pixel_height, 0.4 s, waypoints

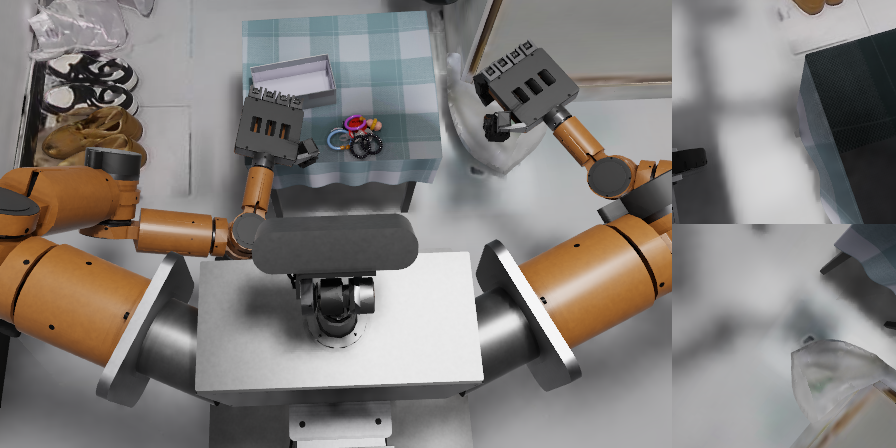R 323 1155 681, -8 99 8, -5 7 -100, 34, tips -96 -77 146, -93 -111 149, -68 -127 147, -37 -90 43, -19 -109 35. L -118 1244 662, 0 99 12, -46 -11 88, 16, tips -96 81 142, -85 98 140, -55 107 138, -37 90 43, -19 109 34. Camera 1279, -1 94 34, 100 1 0

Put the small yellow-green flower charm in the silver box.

R490107124500500500499t500500500i500499500m500500500r500500500l500500500 L287127074500500500499t500500500i500500500m500500500r500500500l500500500
